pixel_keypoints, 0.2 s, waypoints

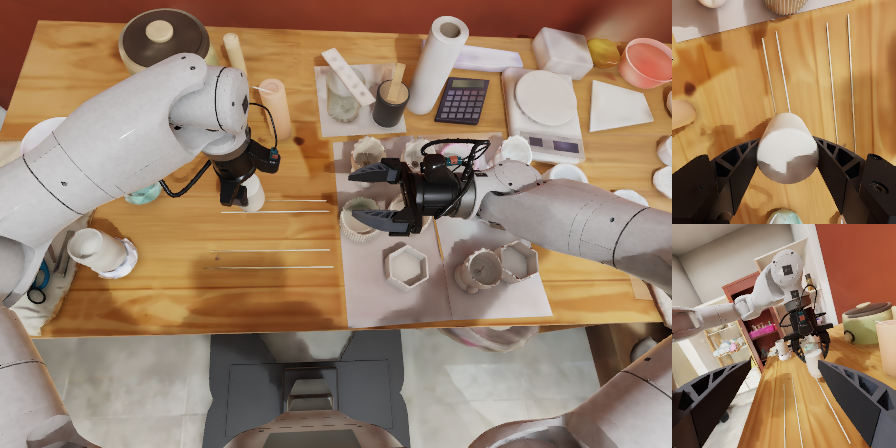R 34 -43 574, -100 0 -7, -4 -77 64, 80. L -173 -68 682, -2 35 94, -13 93 -35, 59. Camera 721, 7 -34 -94

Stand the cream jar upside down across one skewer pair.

R592462500523497497518429503 L400404526409469529415431516
